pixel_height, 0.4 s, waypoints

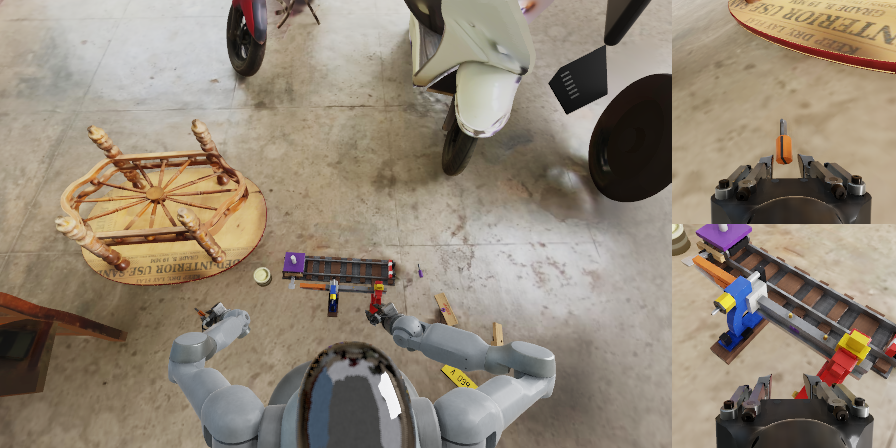R 123 1388 351, -33 82 47, 82 0 58, 35. L -593 1524 357, -69 68 25, 56 29 77, 27. Camera 1541, -1 88 47, 100 1 0

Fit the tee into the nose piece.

R370308153500500500501 L204315015500500500473
